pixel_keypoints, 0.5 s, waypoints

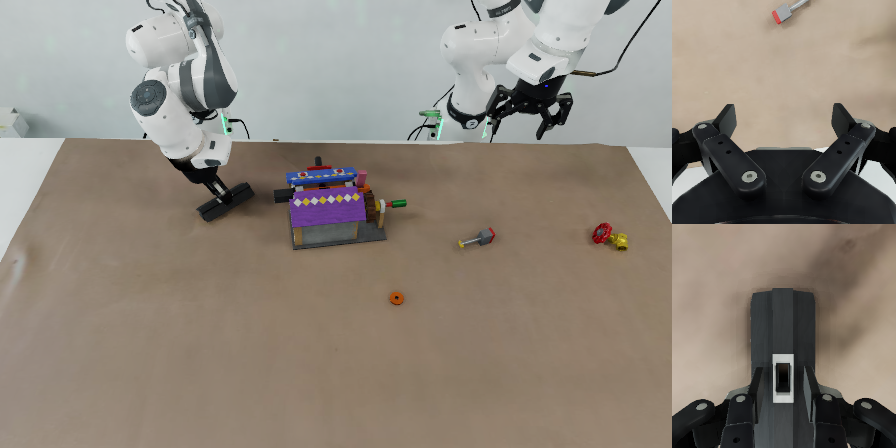R -276 -68 1067, 17 45 88, 66 61 -44, 34. L 373 -186 907, -3 60 80, -99 -14 7, 88. Camera 853, 3 -60 -80

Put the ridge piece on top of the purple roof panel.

R367415497386453490390459504 L701294500652362500704372500
